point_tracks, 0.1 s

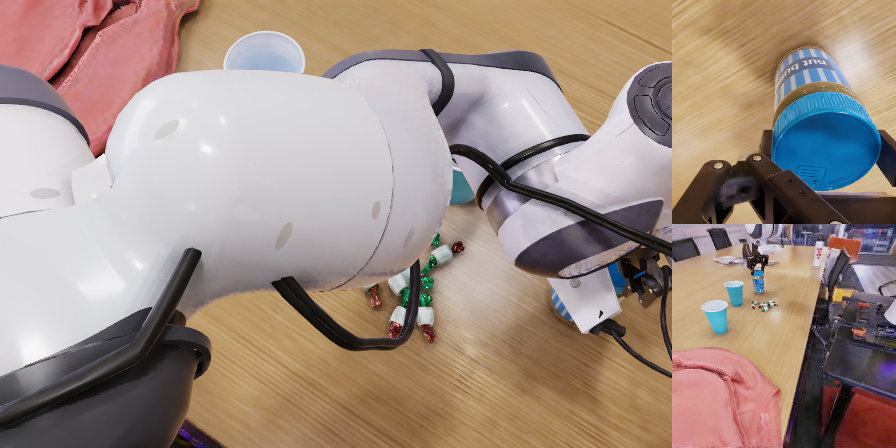R 289 37 863, 18 35 92, -44 -81 39, 72. Camera 921, 0 -42 -91
0: (629.0, 218.8, 0.753)
1: (637.0, 296.1, 0.846)
2: (587.4, 223.5, 0.881)

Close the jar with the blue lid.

0: (627.4, 221.9, 0.756)
1: (625.3, 281.3, 0.857)
2: (597.4, 240.1, 0.877)
